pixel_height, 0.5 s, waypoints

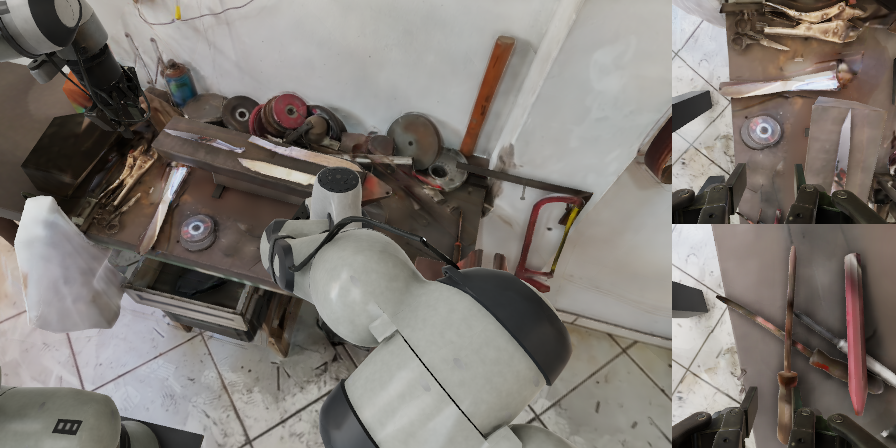R -21 927 458, -6 100 0, 44 2 90, 32. L -409 655 661, 13 99 -4, 25 0 97, 44. Camera 957, 0 84 54, 100 0 0

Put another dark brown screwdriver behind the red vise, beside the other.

R326273019502500497501 L133125302499500500501
